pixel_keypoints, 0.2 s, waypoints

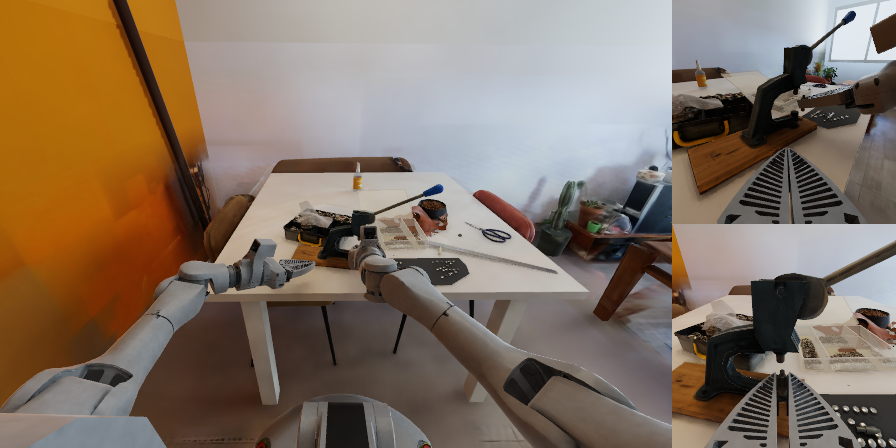R 82 80 905, -3 -10 99, 100 -2 3, 12. L -78 130 853, 75 -1 66, 62 36 -69, 0. Base. Camera 573, 1 -88 -47

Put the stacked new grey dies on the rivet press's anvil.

R528546507521535507526536506 L442568500477564500474559500 B500500500
